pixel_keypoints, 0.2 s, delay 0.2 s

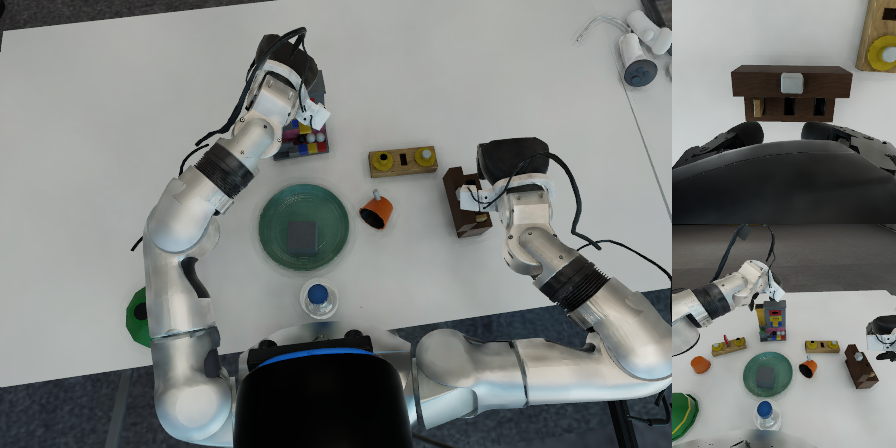R 251 -62 616, 2 29 96, -17 -94 29, 28, tips -23 63 122, -23 105 122, -53 48 55. L -90 -193 605, -24 31 92, 49 -78 39, 84, tips 33 33 121, 35 134 118, 58 47 55. Camera 725, 0 -29 -96

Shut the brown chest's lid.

R667391500644467498635418502t500499500i500501500m500500500 L454239500463288502425355498t500501500i500499500m500500500
